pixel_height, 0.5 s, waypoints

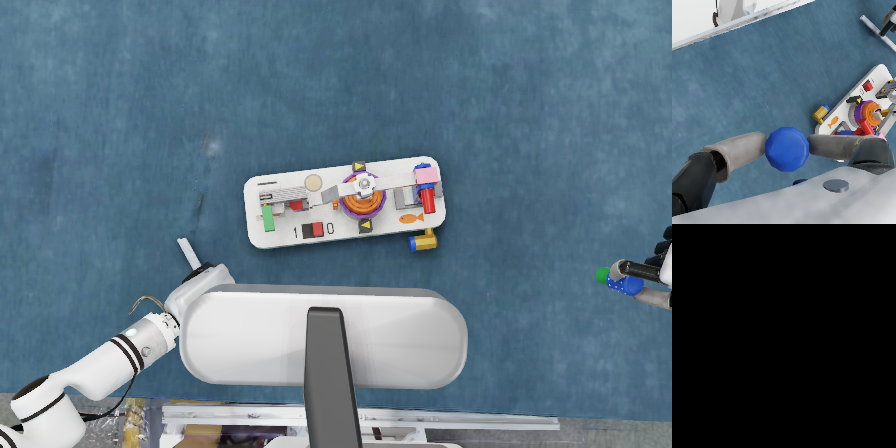R 347 832 55, -56 81 -18, -76 -42 50, 28, tips -1 94 124, -16 119 151, -14 79 81, -30 80 71, -46 83 61. L -190 1093 45, -5 100 -3, 86 5 50, 26, tips 0 91 123, 20 116 147, 18 80 82, 34 81 71, 54 79 71. Camera 1120, 0 99 15, 100 0 0

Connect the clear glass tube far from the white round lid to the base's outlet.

R629285288500500499472t500500501i500499500l500500500 L215304012501500500506t500500499i500500500
